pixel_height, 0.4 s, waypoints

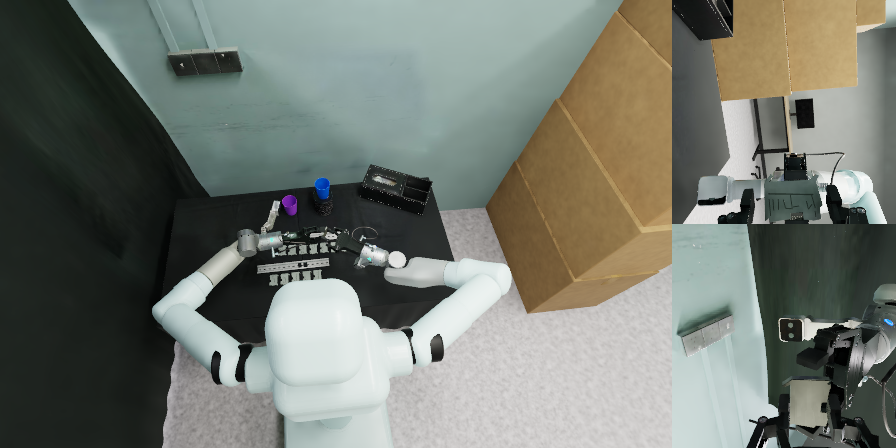R -55 1084 614, -91 -8 41, -41 2 -91, 30. L -80 1087 620, 98 9 19, 10 -99 -5, 59. Camera 1336, -2 85 52, 100 2 0

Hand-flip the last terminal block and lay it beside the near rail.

R327235252500500500493 L323234250500500499498
